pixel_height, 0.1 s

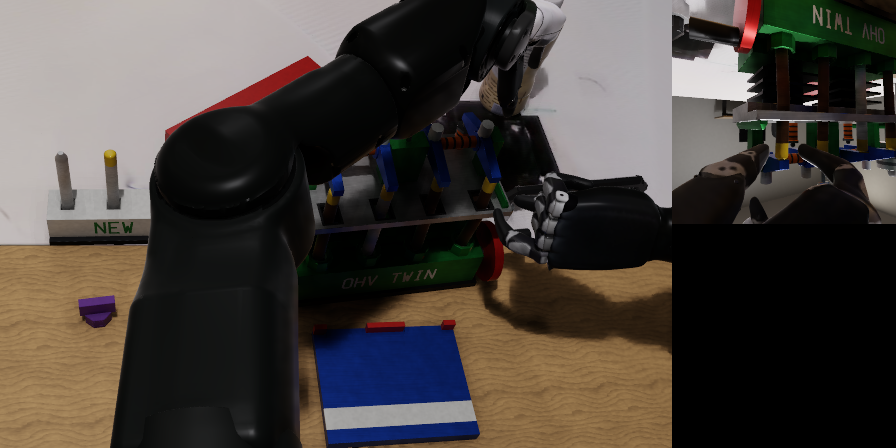R 265 602 507, -58 40 71, -78 0 -63, 22, tips -1 94 171, -1 137 178, -14 100 120, -32 100 119, -50 103 119. L 265 530 602, 29 96 5, 42 -17 89, 57, tips -2 88 168, -6 155 175, 7 102 116, 26 106 115, 44 111 111. Camera 759, 13 78 61, 99 -16 0

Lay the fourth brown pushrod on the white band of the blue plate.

R507200163499495499507t500501500i500499500 L519084226502500503503t500501500i500499500
